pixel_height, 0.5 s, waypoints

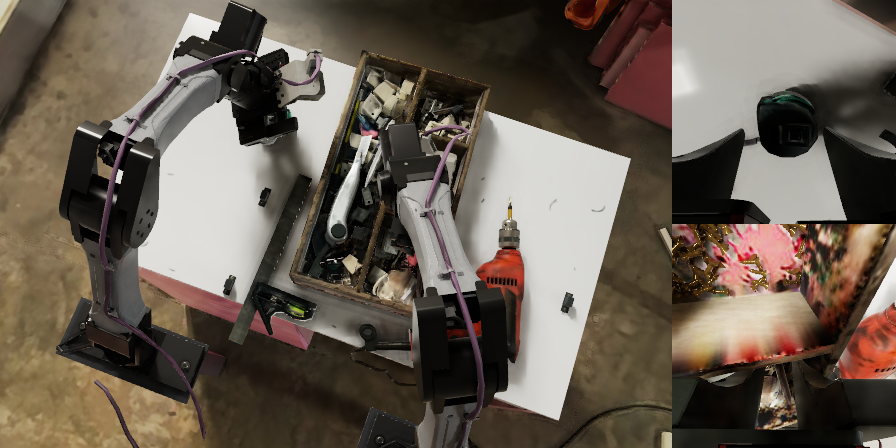R 138 1074 211, 27 96 -3, 93 -27 -25, 28. L -117 1081 443, 46 89 6, 14 0 -99, 84. Camera 1112, 0 97 23, 100 0 0

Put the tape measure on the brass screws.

R423250038501500501499 L269118028499499499501
